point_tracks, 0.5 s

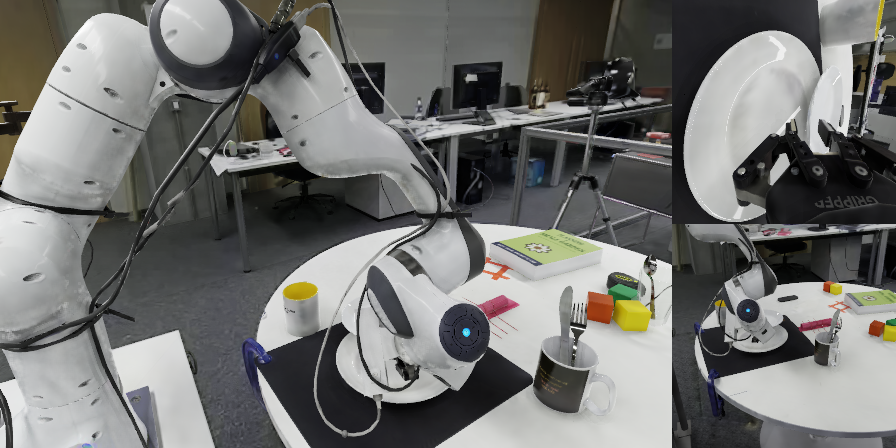R 114 236 825, -13 31 94, -10 -95 30, 36. Camera 577, -4 -93 -37
0: (411.6, 340.5, 0.712)
1: (395.5, 358.0, 0.816)
2: (391.5, 328.7, 0.833)

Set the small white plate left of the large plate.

0: (411.1, 341.9, 0.727)
1: (397.0, 357.0, 0.834)
2: (392.7, 328.4, 0.849)
